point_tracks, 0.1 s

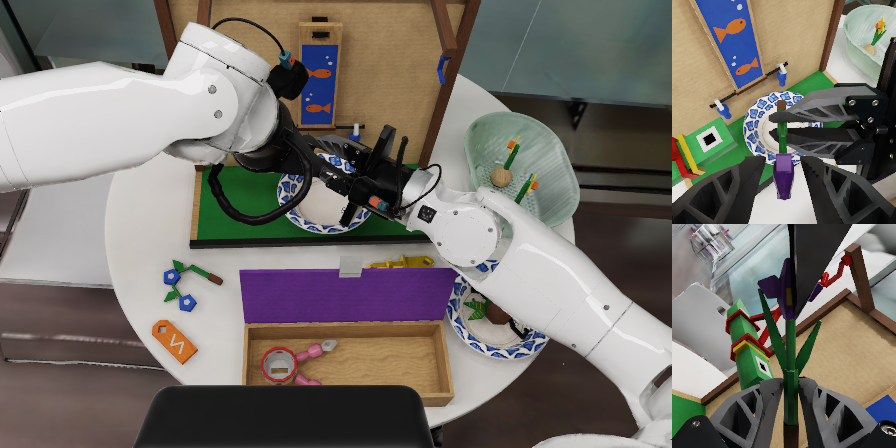R -39 -108 763, -86 -48 19, 38 -84 -38, 7. L -56 -97 712, 23 -3 97, 86 47 -19, 22. Camera 847, 6 -53 -84
0: (383.5, 186.2, 0.741)
1: (304.1, 154.6, 0.768)
2: (311.2, 137.2, 0.758)
10: (259.0, 137.0, 0.595)
11: (306.7, 156.1, 0.708)
12: (278.9, 141.4, 0.716)

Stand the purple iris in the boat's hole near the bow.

0: (383.5, 186.3, 0.741)
1: (305.0, 152.3, 0.767)
2: (310.3, 139.4, 0.759)
10: (258.9, 137.1, 0.596)
11: (309.3, 157.6, 0.708)
12: (276.3, 140.1, 0.717)
